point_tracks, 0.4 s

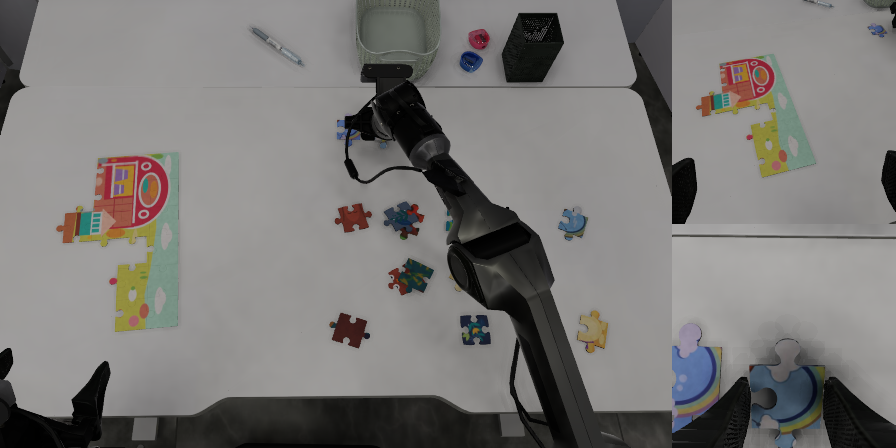R 86 -175 1006, -1 -6 100, 100 0 1, 39. L -304 155 604, 8 -54 84, 99 12 -2, 100. Camera 863, 2 -42 -91
0: (391.6, 118.0, 0.886)
1: (367.8, 126.3, 1.006)
2: (400.6, 126.4, 1.006)
10: (-15.2, 470.1, 0.503)
11: (107.4, 375.9, 0.602)
12: (-2.2, 361.9, 0.605)

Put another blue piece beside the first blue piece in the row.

0: (388.8, 123.1, 0.899)
1: (361.4, 129.9, 1.018)
2: (401.1, 130.2, 1.019)
10: (-15.2, 470.0, 0.503)
11: (107.5, 375.9, 0.602)
12: (-2.1, 361.9, 0.605)
